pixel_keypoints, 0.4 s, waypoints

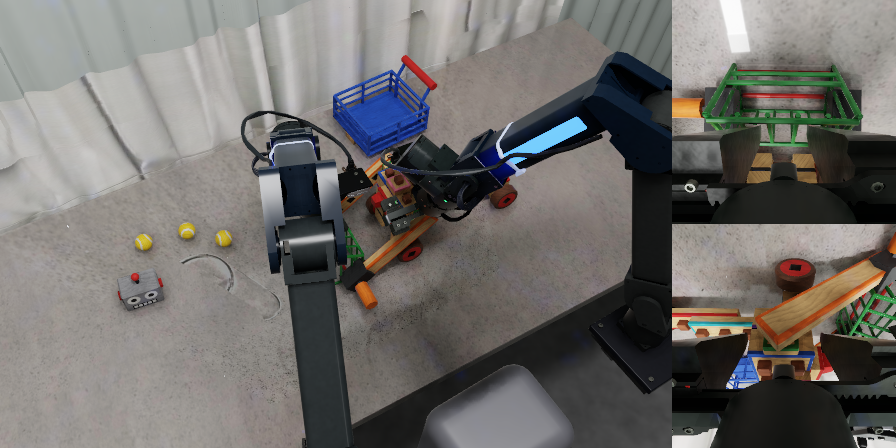R 139 -23 1152, -19 17 97, -91 35 -24, 78. L -13 11 1168, 28 46 84, -43 -72 54, 41. Camera 1037, -1 -59 -81

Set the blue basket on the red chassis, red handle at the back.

R604452490606457492552487491 L471458497483489499500530496
